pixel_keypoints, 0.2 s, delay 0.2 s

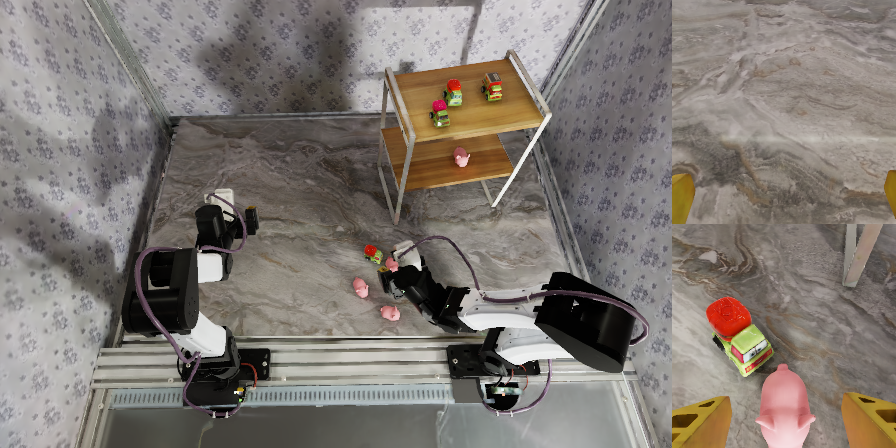R 150 104 975, -29 -38 88, 92 -35 15, 57. L -278 -34 1039, -4 -53 84, 100 -5 2, 93. Camera 951, -2 -48 -88

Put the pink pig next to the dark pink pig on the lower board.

R579600521542574517570554520 L387518500417479500375482500
